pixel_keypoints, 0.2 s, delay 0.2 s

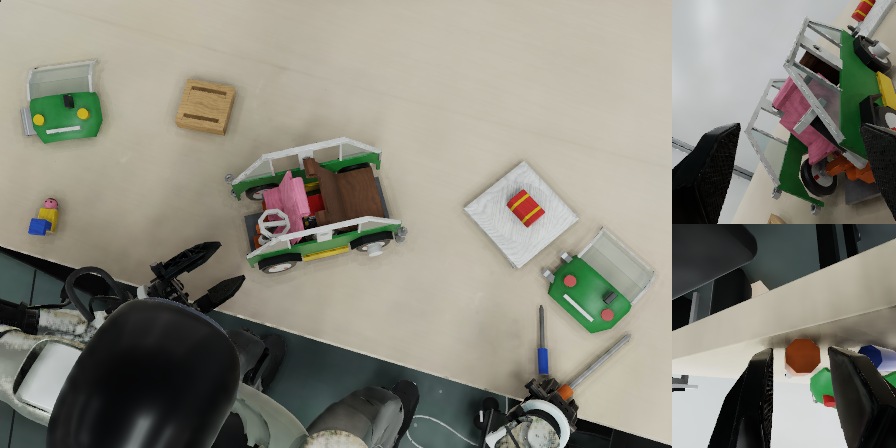R 308 231 888, 53 -18 83, -62 -75 24, 31. L -139 55 829, 85 -52 8, 31 62 72, 68. Camera 928, 0 -30 -95

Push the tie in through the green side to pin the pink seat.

R701811503730764507721746499 L309639500407594502375532498
